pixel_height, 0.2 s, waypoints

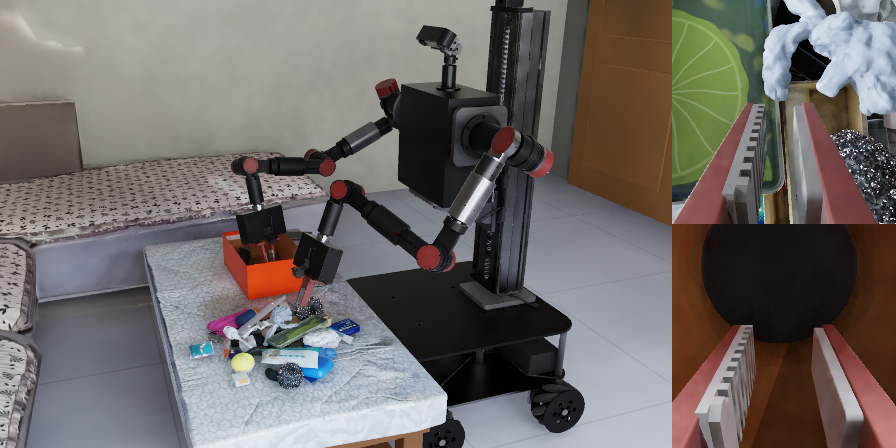R -203 802 1871, 18 96 -20, -74 0 -67, 21. L -84 760 1523, -32 92 -23, -50 4 87, 10. Camera 869, 0 34 94, 100 0 0

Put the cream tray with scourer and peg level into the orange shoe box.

R269261067500500500499 L320300099496496508499
